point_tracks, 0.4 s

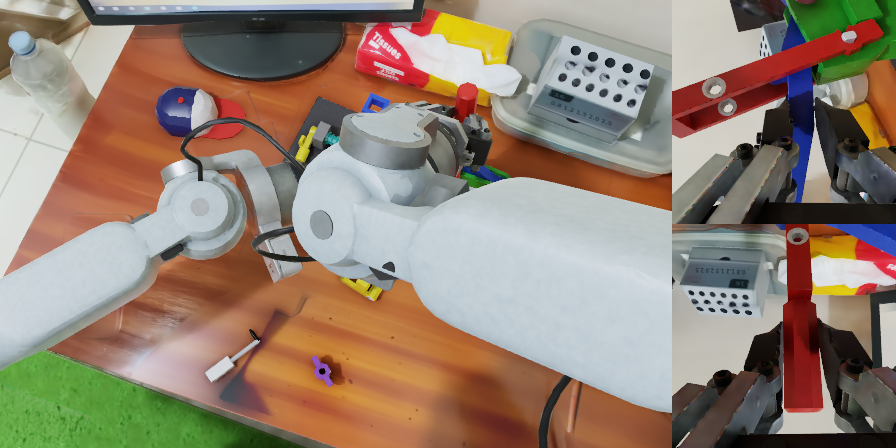R 136 -116 673, 39 -36 85, -90 -36 26, 20. L 124 -87 769, 91 -28 31, -27 18 95, 16. Camera 842, 0 -31 -95
0: (435.4, 143.4, 0.571)
1: (482.1, 121.2, 0.667)
2: (446.7, 109.6, 0.678)
10: (348.9, 177.2, 0.732)
11: (432.0, 156.3, 0.786)
12: (444.2, 147.9, 0.753)

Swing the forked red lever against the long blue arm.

0: (496.1, 170.6, 0.563)
1: (505.1, 132.6, 0.667)
2: (487.8, 124.7, 0.667)
10: (348.8, 177.1, 0.732)
11: (434.6, 154.5, 0.779)
12: (441.4, 149.7, 0.760)
